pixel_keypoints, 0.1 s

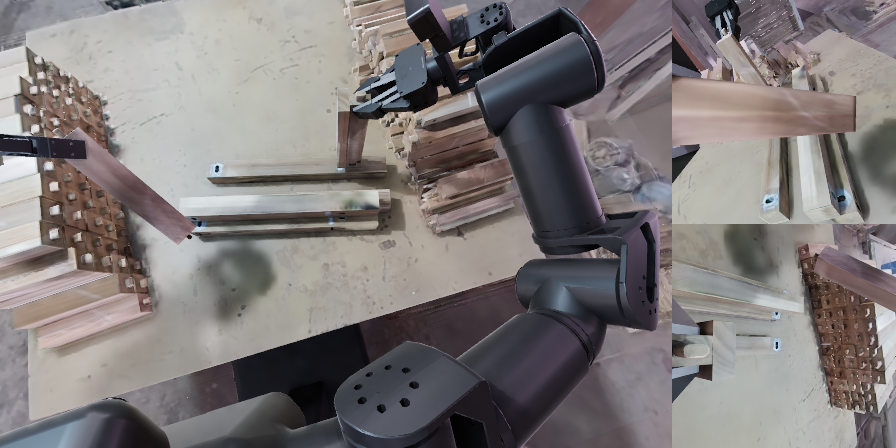R 47 -211 514, -81 17 55, -4 -97 25, 22. L -384 -110 428, 76 -8 65, -65 -19 74, 45. Camera 725, 1 -25 -97

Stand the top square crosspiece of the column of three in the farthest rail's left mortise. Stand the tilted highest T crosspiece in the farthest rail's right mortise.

R594274500527329506527314495 L129361509248376466248377544
